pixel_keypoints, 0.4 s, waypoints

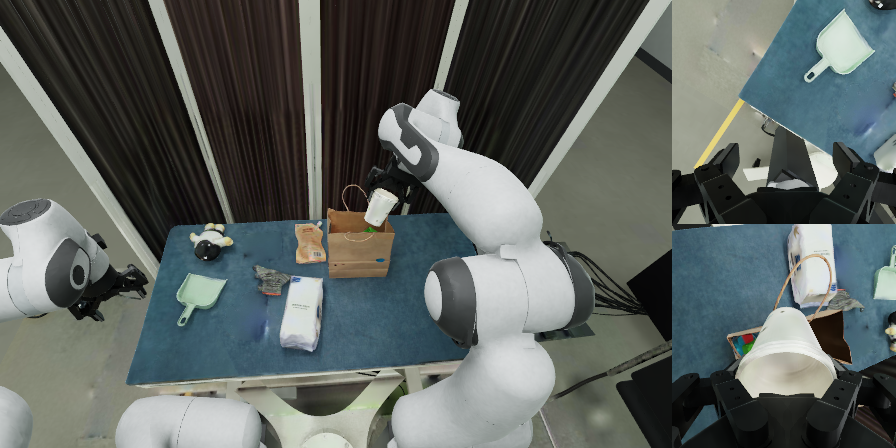R 130 -63 992, -35 69 63, -93 -36 -13, 66. L -489 186 799, -2 63 78, 78 -47 40, 85. Camera 1090, 2 -63 -78

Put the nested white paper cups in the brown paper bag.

R527422482534461509508460515 L261581500311602500264641500
